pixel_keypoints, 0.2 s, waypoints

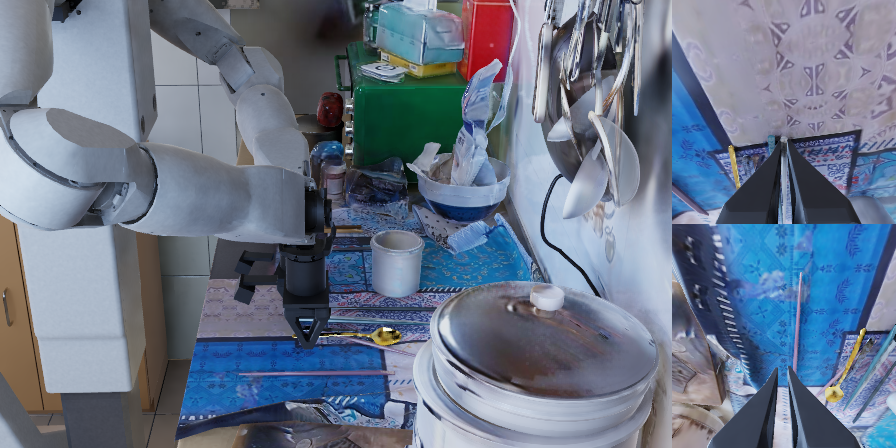R -43 172 1371, 0 91 41, -2 -41 91, 11. L -64 151 1580, 0 91 42, 14 -42 90, 7. Camera 809, 0 -91 -42

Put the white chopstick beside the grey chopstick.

R470565500471679501472665498 L461537500464626498461635502
